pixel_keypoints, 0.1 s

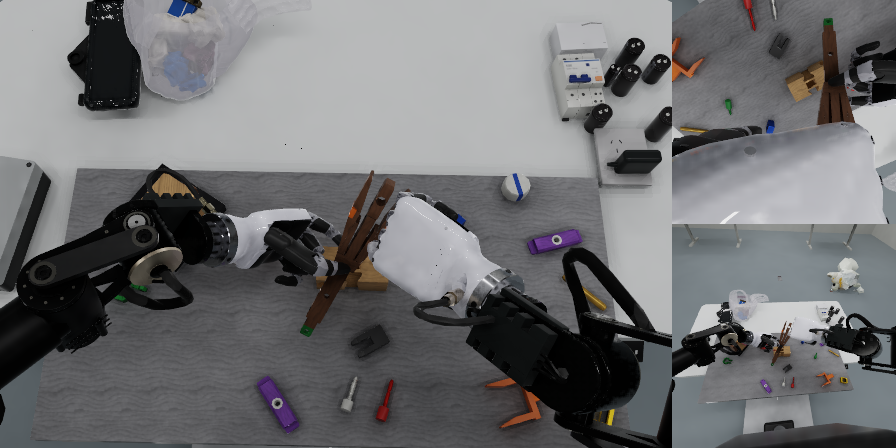R 87 40 725, -6 24 97, -87 -49 7, 47, tips -56 107 187, -62 176 204, -63 120 151, -83 124 141, -103 129 132. L 13 44 809, 96 27 -2, 13 -42 90, 25, tips 36 114 188, 39 176 198, 43 127 147, 64 131 139, 85 135 132. Camera 977, 0 -36 -93

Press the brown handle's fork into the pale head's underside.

R602519509610580507550531508t500500500i500500500 L432524495529560478527571505t500500500i500500500
